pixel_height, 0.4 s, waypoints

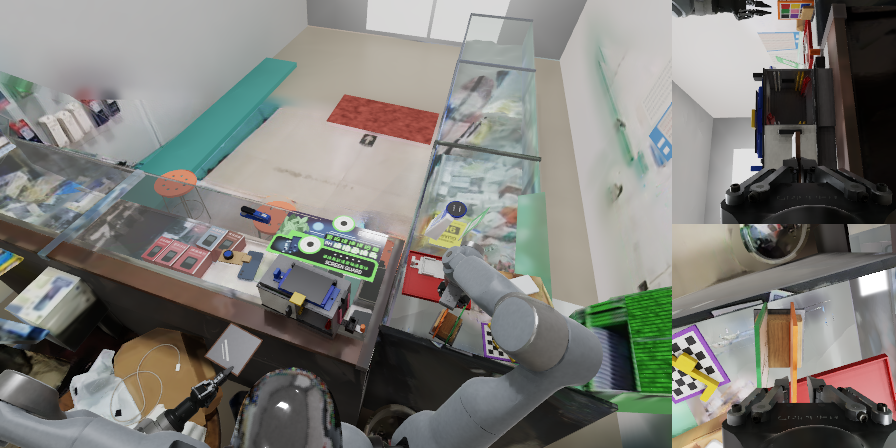R 359 991 563, 14 97 20, -82 0 57, 19. L -297 1051 382, 68 2 74, -1 100 -1, 5. Camera 1154, 0 74 67, 100 -1 0

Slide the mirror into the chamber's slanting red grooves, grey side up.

R449304163500500500501 L280397053497530518495
